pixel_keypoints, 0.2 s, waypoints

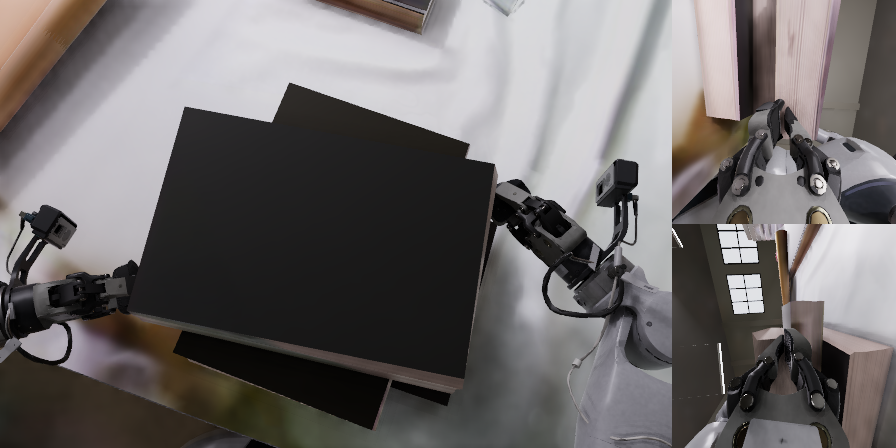R 207 -43 777, -66 -69 29, 7 33 94, 0. L -237 73 750, 96 -21 16, 10 -28 -95, 0. Camera 877, 0 -25 -97

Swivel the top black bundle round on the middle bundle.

R731530495657426494655435495 L208642488310607485313610486
